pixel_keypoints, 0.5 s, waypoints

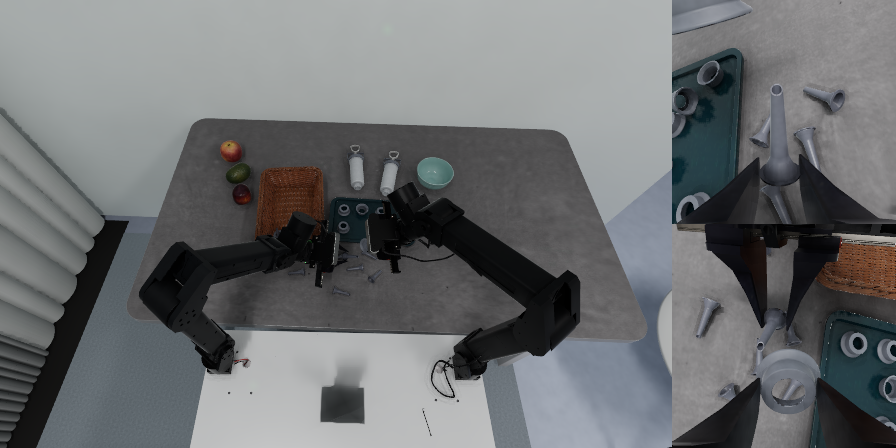R 89 50 896, -51 28 81, -8 -96 28, 32. L 21 87 966, 76 16 63, -10 99 -12, 20. Camera 953, 1 -54 -84

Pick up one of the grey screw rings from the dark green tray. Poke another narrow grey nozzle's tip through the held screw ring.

R567510495535534500534522490 L476535508516543489516532489
